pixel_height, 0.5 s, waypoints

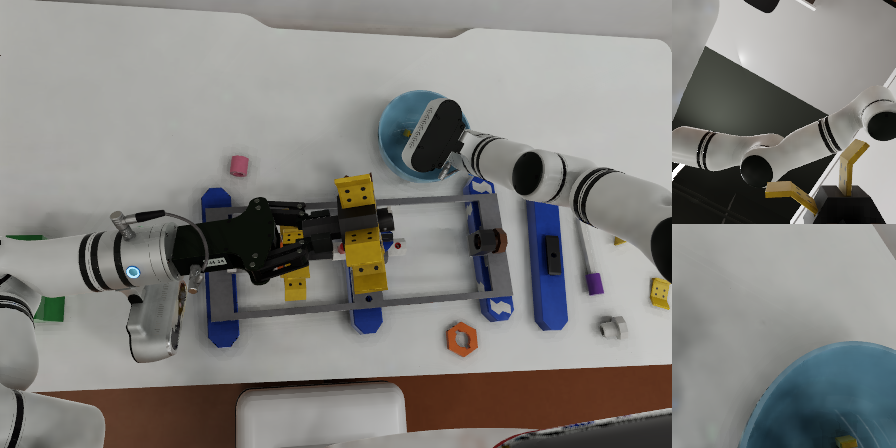R 287 855 359, -16 86 48, 39 -39 83, 15. L 73 535 121, 95 -29 11, 4 49 87, 22. Camera 892, 16 96 23, 99 -17 0

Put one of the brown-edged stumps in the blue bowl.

R432133077499500500501 L318232358461512496478
